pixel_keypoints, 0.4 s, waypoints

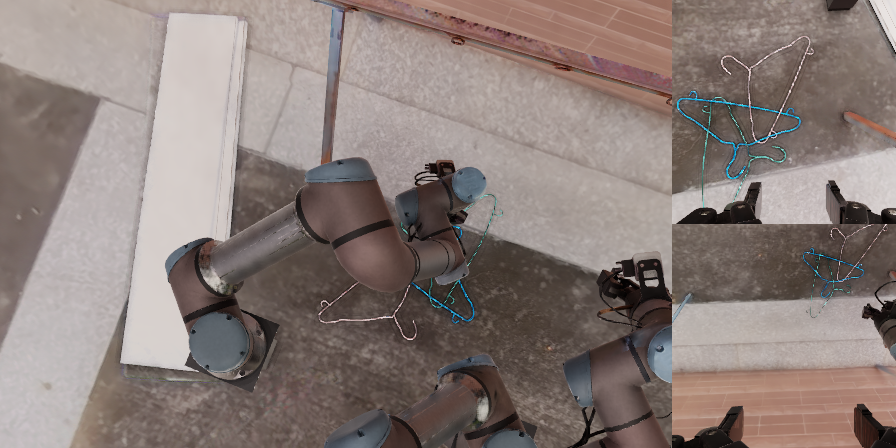R 529 102 1472, 16 -28 95, -93 -37 4, 88. L 239 -32 2095, -16 17 97, -86 -50 -5, 54. Camera 2508, 0 -16 -99

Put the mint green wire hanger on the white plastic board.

L632512587612512584633530582
